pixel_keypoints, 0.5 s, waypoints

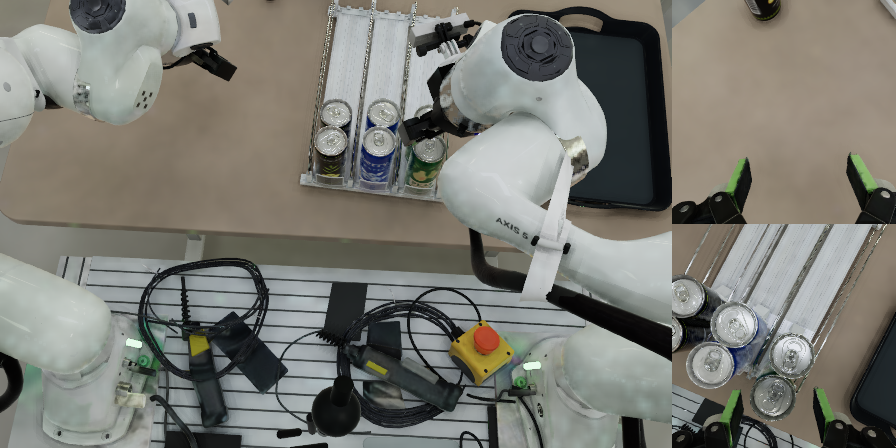R 147 -139 917, -12 7 99, 93 -34 14, 64. L -221 -289 1059, 16 -8 98, 82 57 -9, 83. Camera 980, 1 -36 -93

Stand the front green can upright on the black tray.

R615367555568404548614380547
